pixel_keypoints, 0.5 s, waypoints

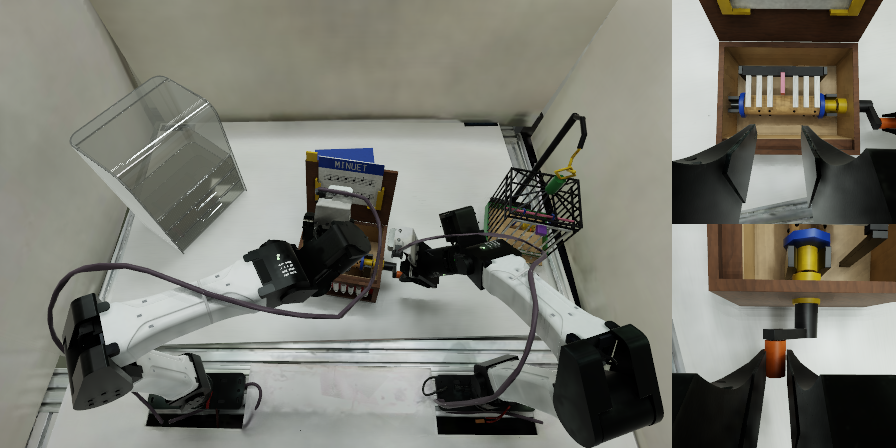R 152 115 836, -71 20 67, 19 -87 46, 15. L -9 39 739, 15 -41 90, 98 14 -11, 37. Camera 882, -1 -50 -87

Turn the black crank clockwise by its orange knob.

R617534508568554508568542500 L484576500511532500481526500
